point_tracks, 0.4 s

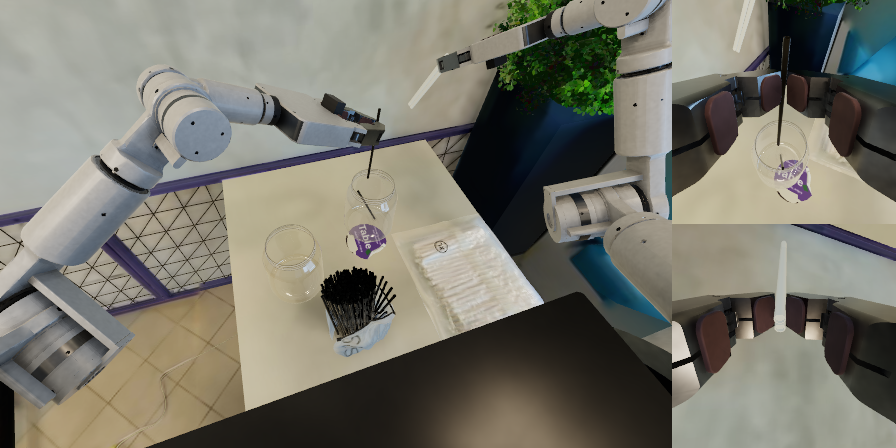R 288 -427 851, -42 -19 89, -85 42 -32, 18. L 91 -218 728, 69 -12 72, 61 63 -48, 15. Base. Head -19 55. Camera 820, 0 -60 -80
0: (481.3, 50.4, 0.745)
1: (449.4, 61.7, 0.857)
2: (438.7, 65.4, 0.845)
10: (340.0, 122.4, 0.642)
11: (381.0, 132.1, 0.720)
12: (370.6, 124.6, 0.737)
base: (0.000, 0.000, 0.000)
head: (-0.327, 0.964)

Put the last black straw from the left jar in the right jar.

0: (481.4, 50.5, 0.745)
1: (449.4, 61.7, 0.857)
2: (438.8, 65.4, 0.845)
10: (348.1, 120.4, 0.645)
11: (387.5, 129.3, 0.724)
12: (376.8, 122.0, 0.740)
base: (0.000, 0.000, -0.001)
head: (-0.326, 0.962)
